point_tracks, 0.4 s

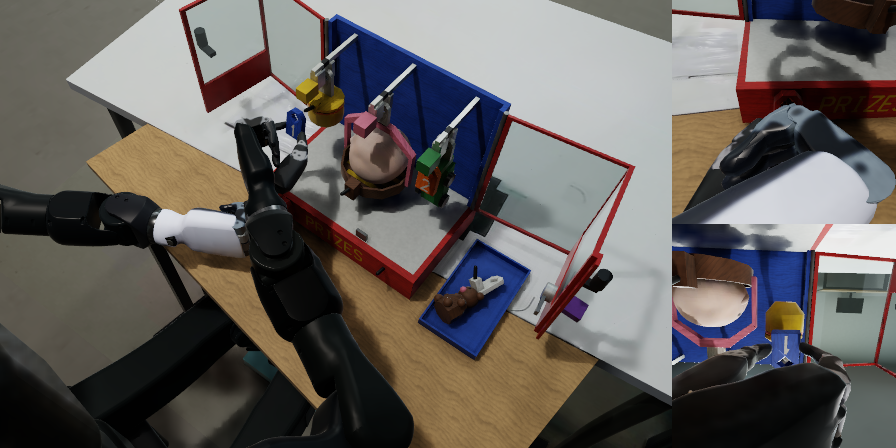R -65 -137 840, 61 -55 58, -79 -50 36, 28, tips -22 105 164, -24 153 181, -27 98 112, -47 103 114, -63 103 107. L -114 -13 930, 63 -24 74, 71 55 -43, 42, tips 48 105 159, 50 169 163, 42 111 102, 62 113 95, 78 117 89. Camera 821, 0 -54 -84
0: (234.9, 171.6, 0.771)
1: (304.8, 139.0, 0.831)
2: (280.4, 124.8, 0.848)
3: (-0.022, 0.105, 0.164)
4: (-0.024, 0.153, 0.181)
5: (-0.027, 0.098, 0.112)
6: (-0.047, 0.103, 0.114)
7: (-0.063, 0.103, 0.107)
10: (208.3, 234.7, 0.842)
11: (279.1, 226.2, 0.917)
12: (254.3, 205.8, 0.943)
13: (0.048, 0.105, 0.159)
14: (0.050, 0.169, 0.163)
15: (0.042, 0.111, 0.102)
16: (0.062, 0.113, 0.095)
17: (0.078, 0.117, 0.089)

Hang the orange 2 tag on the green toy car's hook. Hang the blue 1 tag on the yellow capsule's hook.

0: (236.3, 170.5, 0.771)
1: (299.1, 133.9, 0.836)
2: (288.8, 128.0, 0.844)
10: (208.1, 233.9, 0.840)
11: (280.6, 226.6, 0.913)
12: (253.1, 203.9, 0.943)
